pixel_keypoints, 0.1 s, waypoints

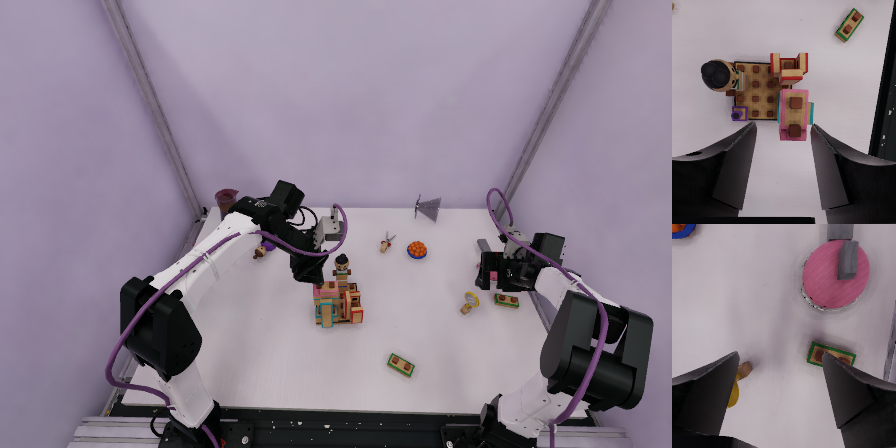R 446 162 865, -8 2 100, 100 2 8, 85. L -36 117 742, 73 49 48, 8 64 -77, 54. Camera 825, -1 -70 -71

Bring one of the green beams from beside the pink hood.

R693602506649593514690602494 L444518571489554545488519544
